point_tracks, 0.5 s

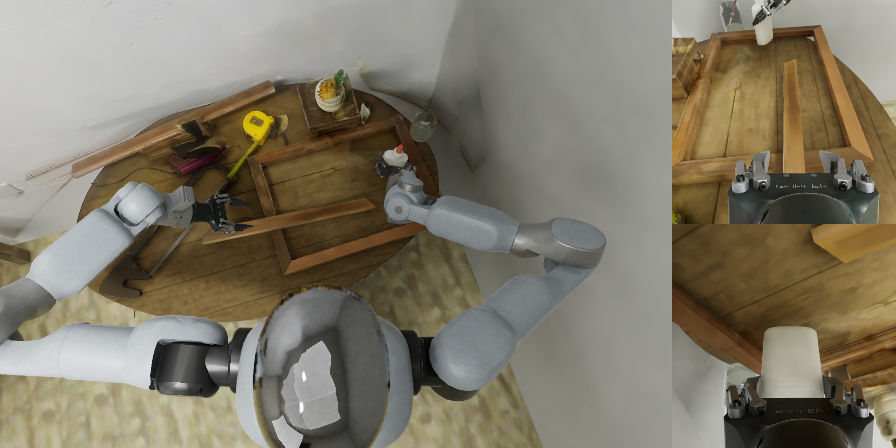R 170 -188 1218, 1 -48 88, -98 -17 -8, 69. L -236 -23 1118, 67 4 74, 25 93 -28, 61. Camera 1224, 1 -29 -96
0: (398.2, 175.8, 1.112)
1: (407.9, 163.3, 1.221)
2: (378.7, 157.9, 1.215)
10: (209.4, 212.6, 1.029)
11: (251.9, 229.4, 1.107)
12: (246.3, 201.8, 1.129)

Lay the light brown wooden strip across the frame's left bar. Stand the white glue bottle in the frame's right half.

0: (399.9, 187.6, 1.168)
1: (406.7, 169.7, 1.270)
2: (383.2, 169.5, 1.270)
10: (209.4, 212.6, 1.029)
11: (251.9, 229.5, 1.106)
12: (246.3, 201.8, 1.129)
